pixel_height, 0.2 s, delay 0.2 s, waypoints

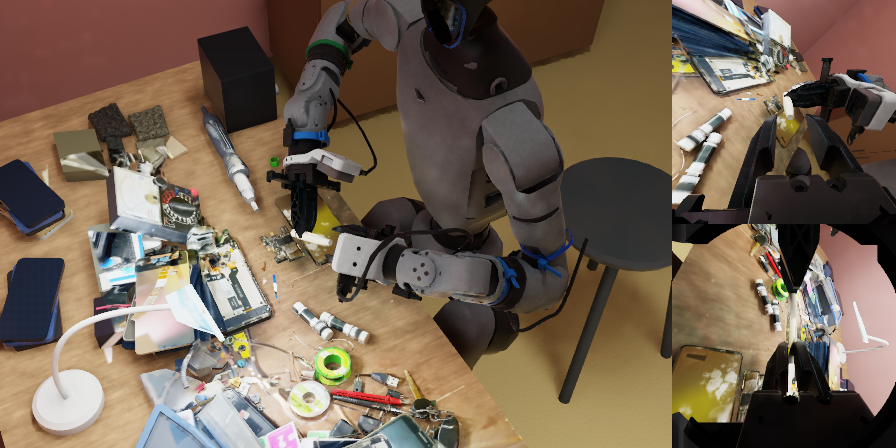R -41 890 778, -1 52 -85, -65 -65 -39, 6. L 4 866 733, -73 35 59, 25 -67 70, 33. Camera 983, 0 75 66, 100 -1 0

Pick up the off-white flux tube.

R304231094500499500494 L319240102498499498499
